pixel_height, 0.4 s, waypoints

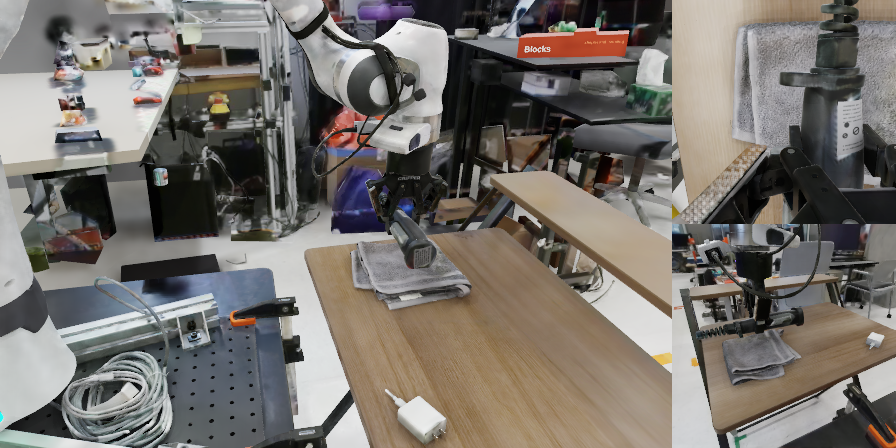R 119 411 819, -2 100 7, 98 1 19, 45. Camera 497, 0 44 90, 100 0 0

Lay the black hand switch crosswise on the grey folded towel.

R402247030498505498460
